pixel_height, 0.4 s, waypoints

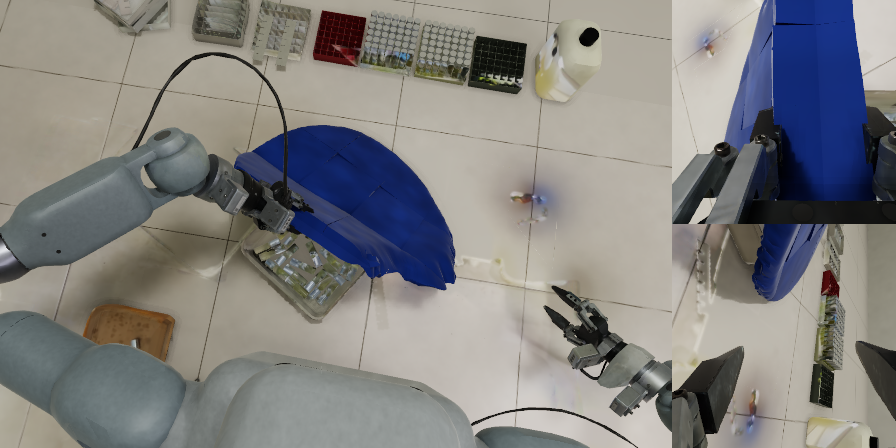R 453 1042 62, -56 46 69, -9 -86 50, 74. L -48 930 200, 67 72 -17, -53 30 -79, 34. Camera 1331, 0 98 21, 100 0 0

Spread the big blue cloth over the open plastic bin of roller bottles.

R551299288500500500501 L303244355505500497466
